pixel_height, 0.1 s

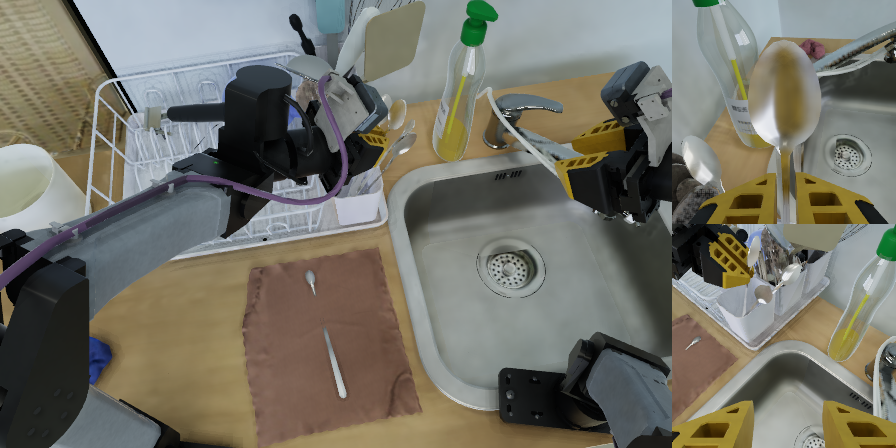R 228 451 319, -65 51 56, 65 -1 76, 30. L 28 529 410, 84 36 42, 42 9 -90, 5. Camera 882, -4 88 48, 100 5 0

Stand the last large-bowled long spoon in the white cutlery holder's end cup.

R575156431500500500499 L373156323497499501517
